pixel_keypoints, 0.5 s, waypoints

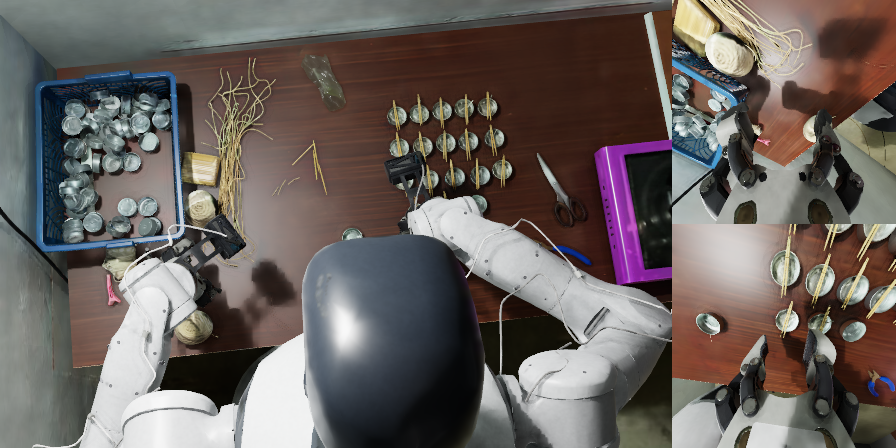R 156 -12 1533, -7 -8 99, 95 -31 4, 51. L -243 82 1471, 8 -11 99, 62 78 3, 84. Camera 1562, 0 -17 -99

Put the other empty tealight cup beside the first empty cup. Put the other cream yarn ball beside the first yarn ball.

R550516496520518496560497497 L371495514376549509365459516
